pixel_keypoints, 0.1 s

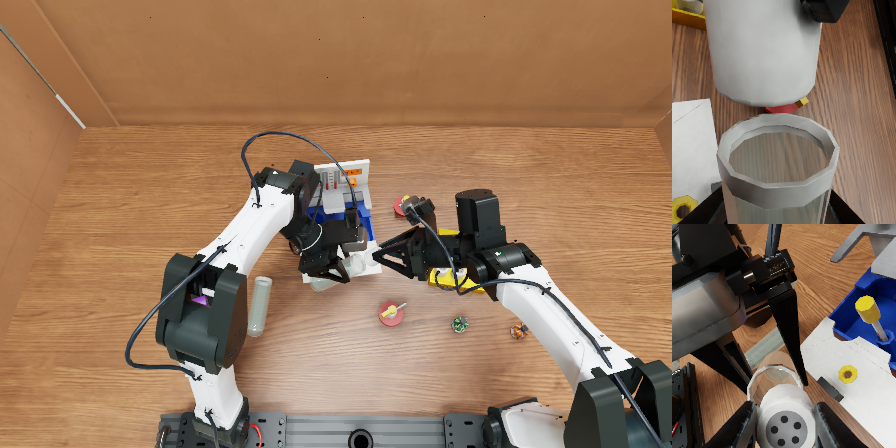R 87 51 776, -88 4 48, 43 -39 82, 30. L 17 89 821, 62 60 51, -13 71 -69, 39. Camera 923, -1 -46 -89

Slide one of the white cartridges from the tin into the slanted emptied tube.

R610544496540551495547536491 L468513500507583504510554496
